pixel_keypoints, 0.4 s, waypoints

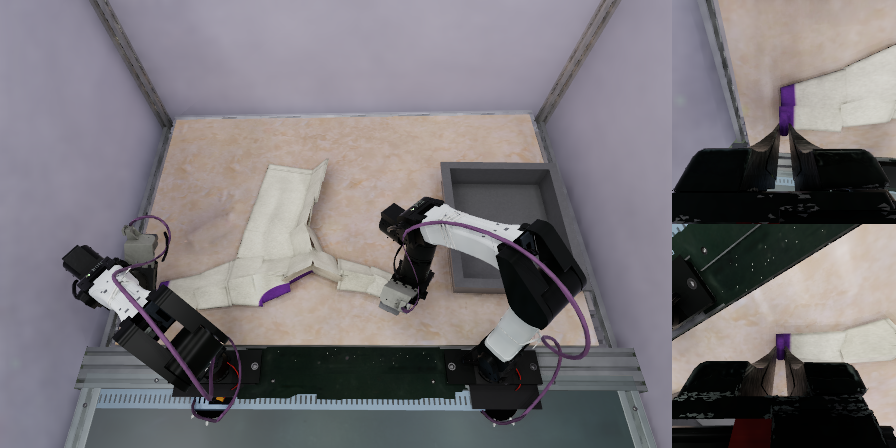R 169 167 935, -12 84 53, -88 -34 34, 11. L -430 168 952, -3 5 100, 100 4 3, 12. Camera 947, -3 -50 -87

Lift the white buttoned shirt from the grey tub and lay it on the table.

R588549522583620510560603517 L292618499321607499312607499
